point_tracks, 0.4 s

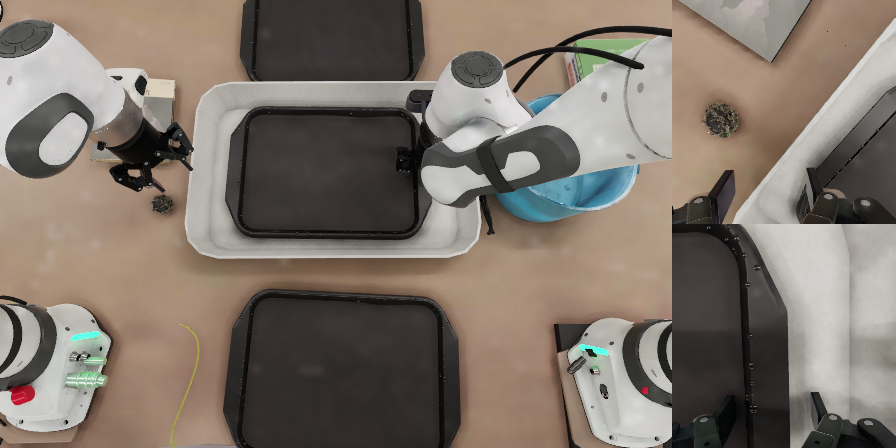R 188 -109 913, 0 29 96, 100 1 0, 65. L -308 -92 807, 15 34 93, 77 -62 11, 62. Camera 860, 0 -28 -96
0: (436.1, 147.5, 0.798)
1: (403.6, 172.9, 0.913)
2: (443.3, 173.3, 0.913)
10: (137.2, 143.0, 0.696)
11: (191.3, 162.8, 0.811)
12: (156.2, 189.1, 0.803)

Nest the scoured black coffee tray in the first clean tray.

0: (439.0, 149.3, 0.783)
1: (403.1, 169.4, 0.899)
2: (443.0, 170.4, 0.902)
10: (179.0, 134.2, 0.708)
11: (223.6, 156.2, 0.825)
12: (182.8, 168.6, 0.822)
